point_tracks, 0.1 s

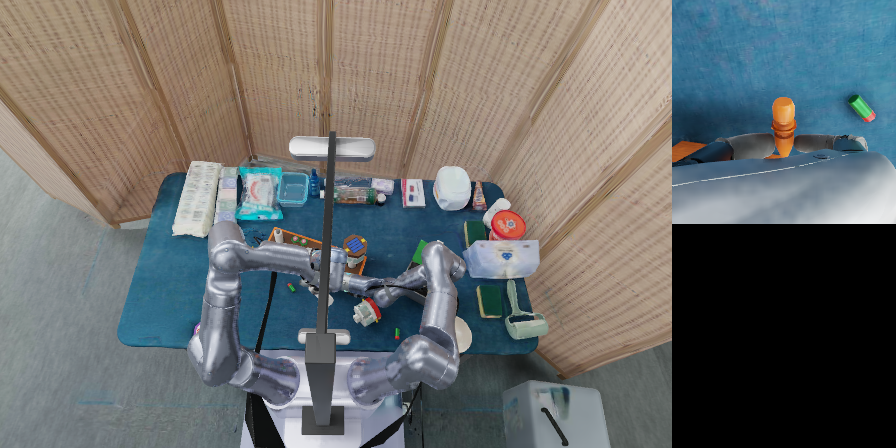R -65 201 1354, -1 46 89, -99 -14 7, 15, tips -10 102 113, -23 124 133, -28 82 85, -45 82 78, -63 85 72. L -61 178 1109, -7 90 44, -2 -44 90, 25, tips -5 93 119, 14 121 146, 16 84 79, 34 89 74, 51 88 66. Camera 1331, 3 -52 -85
0: (315.1, 271.0, 1.248)
1: (321.6, 284.7, 1.353)
2: (311.3, 283.1, 1.355)
3: (-0.010, 0.102, 0.113)
4: (-0.023, 0.124, 0.133)
5: (-0.028, 0.082, 0.085)
6: (-0.045, 0.082, 0.078)
7: (-0.063, 0.085, 0.072)
10: (316.0, 251.1, 1.056)
11: (314.2, 284.3, 1.129)
12: (313.6, 293.9, 1.088)
13: (-0.005, 0.093, 0.119)
14: (0.014, 0.121, 0.146)
15: (0.016, 0.084, 0.079)
16: (0.034, 0.089, 0.074)
17: (0.051, 0.088, 0.066)

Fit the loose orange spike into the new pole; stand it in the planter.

0: (317.9, 267.1, 1.230)
1: (321.5, 285.3, 1.328)
2: (315.8, 283.6, 1.331)
10: (313.4, 248.8, 1.053)
11: (311.5, 284.9, 1.114)
12: (311.2, 289.1, 1.096)
14: (0.014, 0.120, 0.146)
